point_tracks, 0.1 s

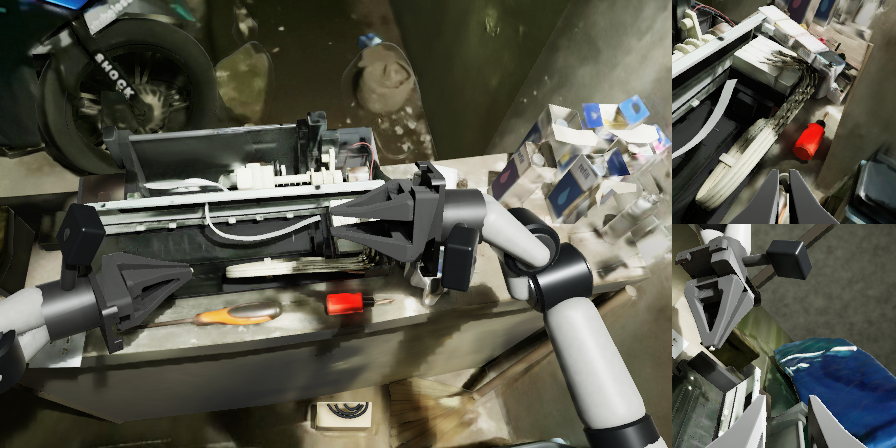R 6 -3 492, -100 3 -8, 0 -92 -39, 18. L -172 55 555, 82 -24 52, 55 60 -59, 4. Camera 713, 7 -46 -88
0: (462.1, 217.2, 0.502)
1: (342.4, 238.8, 0.499)
2: (342.7, 202.9, 0.484)
10: (59.8, 309.1, 0.493)
11: (184.0, 281.2, 0.548)
12: (176.1, 266.8, 0.562)

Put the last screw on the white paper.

0: (462.1, 217.3, 0.502)
1: (342.4, 238.9, 0.499)
2: (342.7, 202.9, 0.484)
10: (34.9, 327.2, 0.498)
11: (155.9, 290.3, 0.566)
12: (148.0, 278.6, 0.576)
